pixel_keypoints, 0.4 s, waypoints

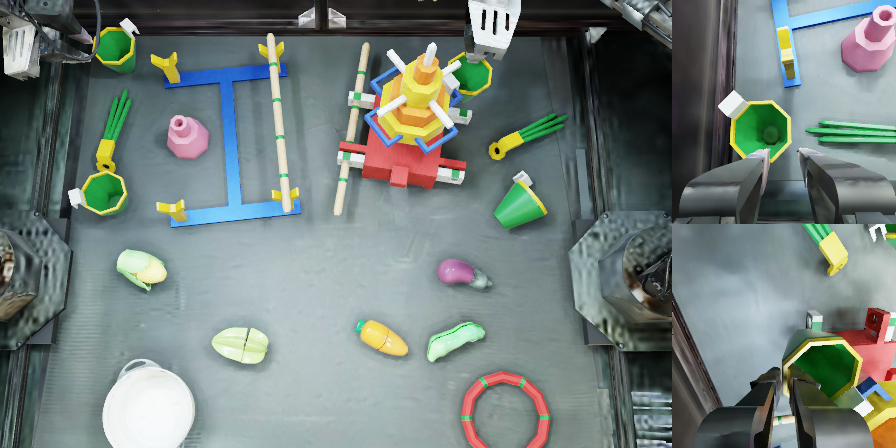R 195 -242 868, -13 38 91, -17 90 -40, 3. L -374 -261 906, 50 13 86, -3 99 -14, 20. Camera 908, 0 -26 -97

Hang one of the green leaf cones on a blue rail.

R666157498633241497633256499 L173186500249260499251217500
